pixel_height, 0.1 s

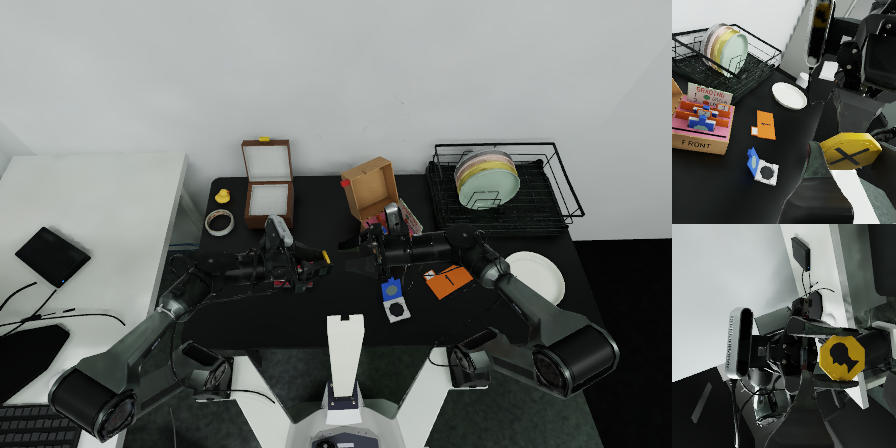R 15 685 334, -97 22 1, 21 93 -30, 49. L -32 704 330, 91 34 23, 35 -38 -85, 38. Camera 1078, -1 86 51, 100 1 0

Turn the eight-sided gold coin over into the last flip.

R347255393500500500501 L324259385503501498495
